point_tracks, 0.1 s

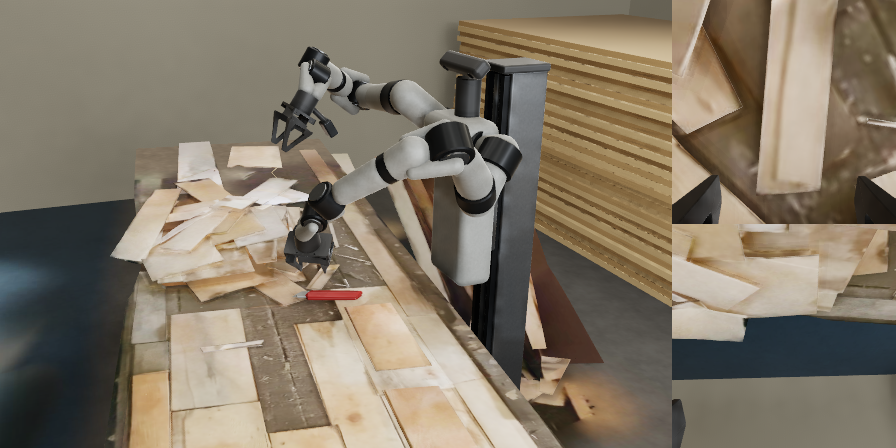R -133 -196 1909, -51 86 9, 34 30 -89, 89. L -53 101 1837, 10 64 76, 98 7 -19, 55. Camera 781, 0 -94 -34
0: (305.9, 99.6, 1.898)
1: (274.9, 138.4, 1.958)
2: (287.3, 147.6, 1.861)
10: (306.4, 234.8, 1.745)
11: (328.8, 268.7, 1.830)
12: (297.4, 266.1, 1.844)

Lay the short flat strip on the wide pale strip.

10: (306.6, 237.6, 1.752)
11: (329.9, 271.9, 1.834)
12: (298.6, 269.0, 1.851)
